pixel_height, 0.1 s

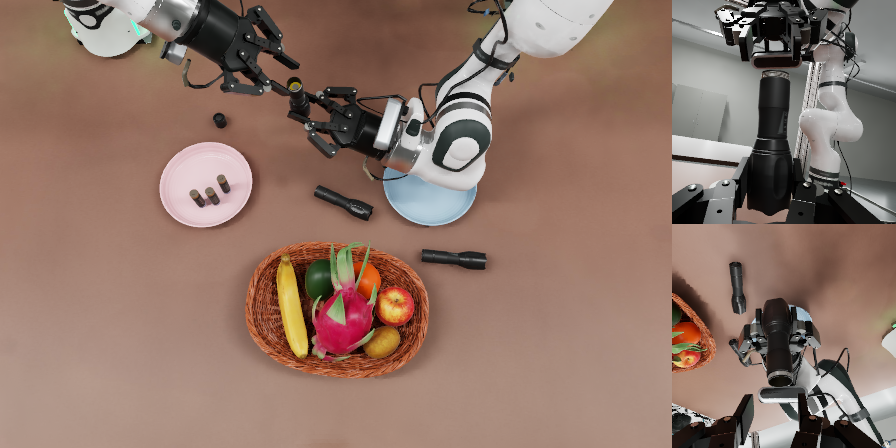R -90 690 484, 69 72 -7, 31 -20 93, 42. L -80 801 502, -91 -31 26, 32 -15 94, 38. Camera 1050, -2 94 33, 100 2 0

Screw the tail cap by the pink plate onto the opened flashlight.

R272069364499495514514 L296111244487516506462
